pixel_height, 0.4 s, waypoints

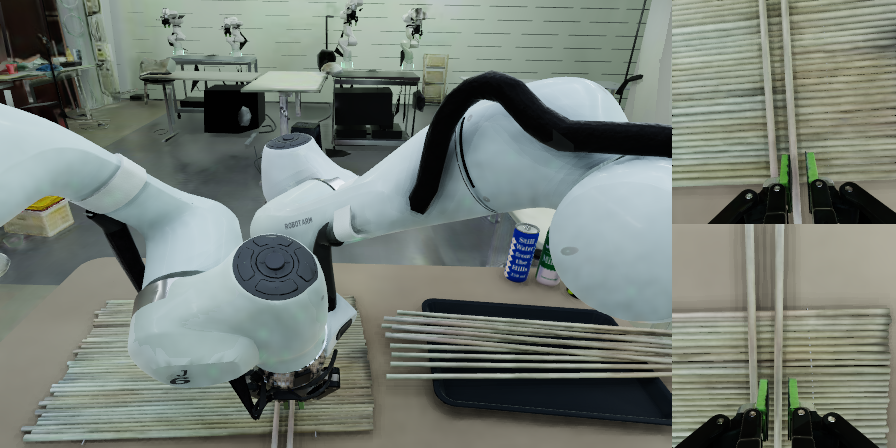R -66 504 662, 0 99 17, 100 -1 5, 17. L -53 506 435, -3 92 39, 100 1 5, 17. Camera 554, 1 45 89, 100 -2 0

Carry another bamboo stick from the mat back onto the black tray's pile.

R298313025500501500501 L292411023500502500501
